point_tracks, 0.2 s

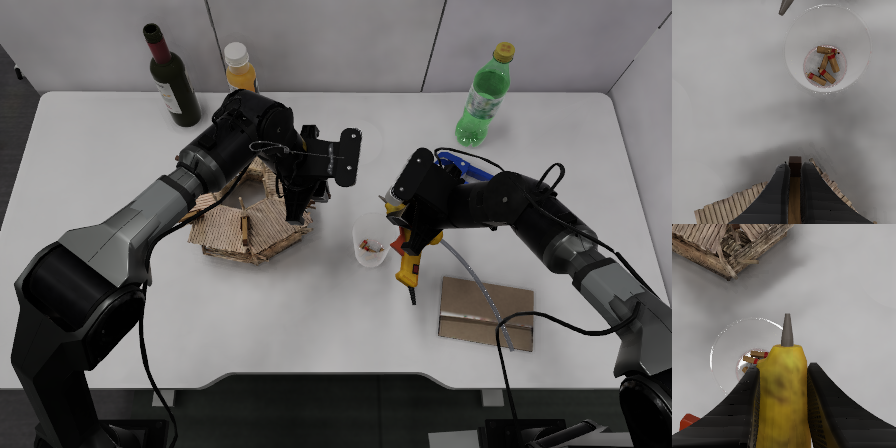R 97 -21 765, -52 3 85, 50 -80 33, 23. L -23 -47 772, 29 32 90, -16 95 -28, 6. Camera 859, 0 -42 -91
0: (458.2, 205.6, 0.663)
1: (393.7, 221.7, 0.758)
2: (406.8, 199.2, 0.773)
10: (291.5, 158.8, 0.664)
11: (319.2, 200.9, 0.768)
12: (322.1, 184.9, 0.776)

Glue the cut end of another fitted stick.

0: (458.4, 205.7, 0.663)
1: (397.4, 215.8, 0.762)
2: (403.5, 205.3, 0.769)
10: (288.6, 159.2, 0.675)
11: (314.7, 199.2, 0.782)
12: (317.0, 187.2, 0.787)
